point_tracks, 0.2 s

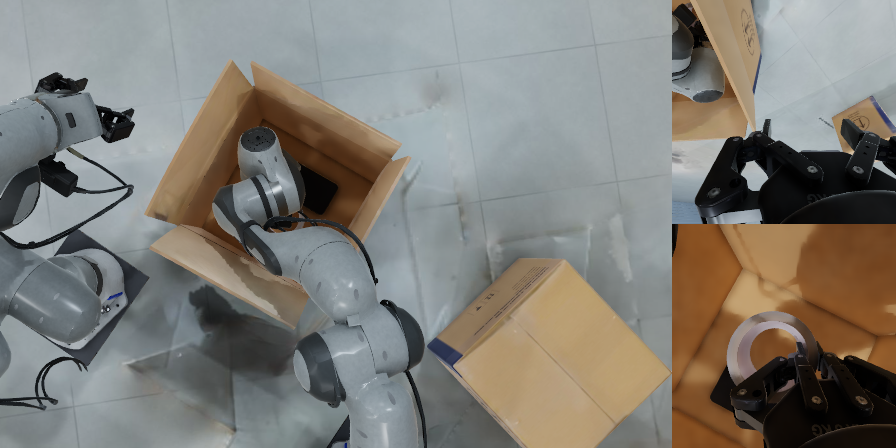R -168 -13 1635, -5 45 89, -100 -5 -4, 16. L -383 -211 1159, 21 -36 91, -83 -55 -3, 88. Camera 1751, 4 -4 -100
0: (263.3, 194.0, 1.528)
1: (272.9, 218.8, 1.636)
2: (257.7, 218.1, 1.635)
10: (68.3, 114.2, 1.050)
11: (81.6, 80.8, 1.158)
12: (135.4, 116.5, 1.161)

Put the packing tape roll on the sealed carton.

0: (265.9, 188.4, 1.495)
1: (272.1, 214.4, 1.602)
2: (263.4, 213.9, 1.602)
